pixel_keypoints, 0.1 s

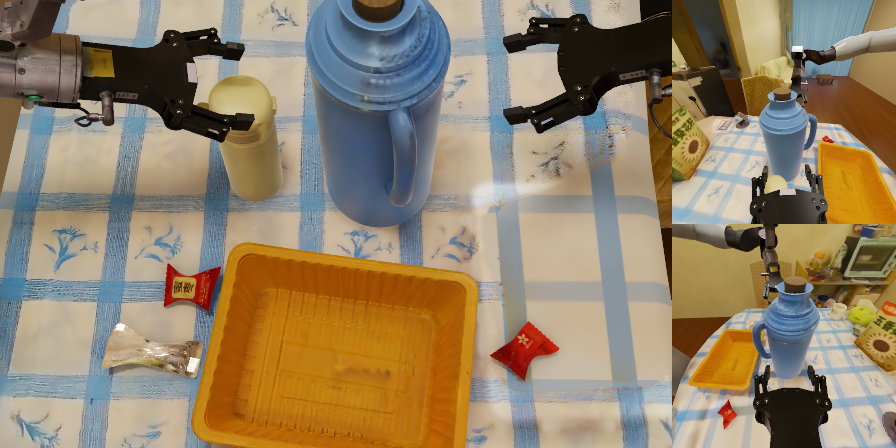R 169 -134 692, -87 11 48, 8 -93 37, 70. L -95 -128 698, 90 2 43, 16 91 -38, 70. Camera 849, -4 -38 -93

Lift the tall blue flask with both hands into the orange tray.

R824232500683342496683211500 L264274501403359499393231502
